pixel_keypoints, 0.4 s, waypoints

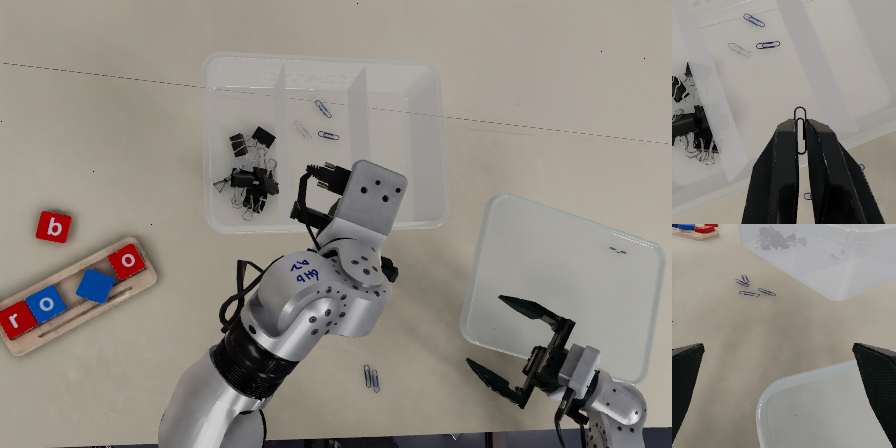R 185 129 703, -86 -51 4, 51 -83 22, 82. L 10 -17 614, 2 -48 88, 92 35 17, 6. Camera 700, 25 -11 -96

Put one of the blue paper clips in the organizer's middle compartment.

R742740500 L491501611490454604475446605
